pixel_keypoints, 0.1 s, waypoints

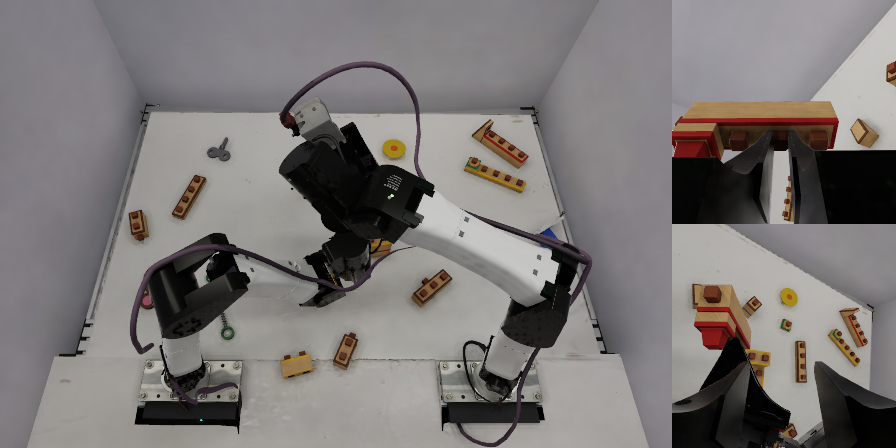R 24 -101 752, -3 -60 80, 86 -42 -29, 54. L 10 -75 874, 5 -89 45, 48 42 77, 13. Camera 965, 1 -49 -87

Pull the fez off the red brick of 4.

R497505515476448505511423507 L500529509504451502500444514
